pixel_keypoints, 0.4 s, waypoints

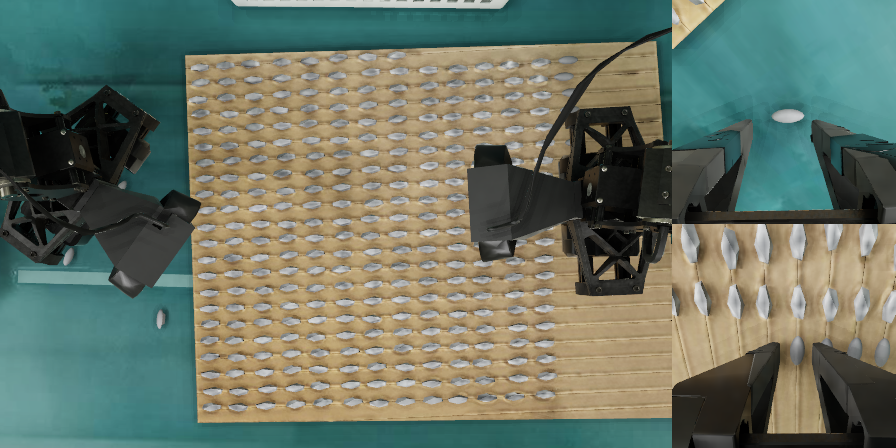R 224 -15 662, 4 4 100, -5 -100 4, 12. L -210 -36 672, 6 5 100, -58 81 -1, 29. Camera 686, -3 -5 -100

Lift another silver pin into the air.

R785462500741498500738455500 L221415487274474489287406490
